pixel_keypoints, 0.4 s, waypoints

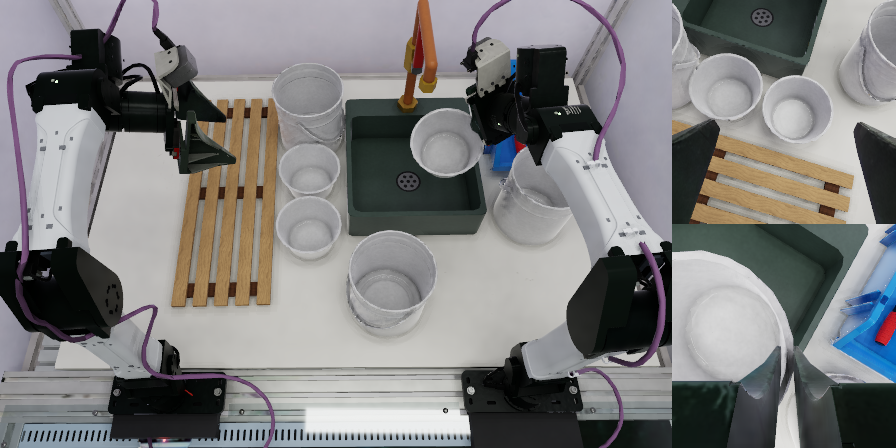R 246 -179 897, -31 -33 89, 86 -51 10, 7. L -173 -136 789, 92 -5 39, 27 78 -56, 87. Camera 943, -1 -48 -88

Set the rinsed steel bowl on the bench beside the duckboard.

R680380492635346484643334477 L310365499398406502385332502
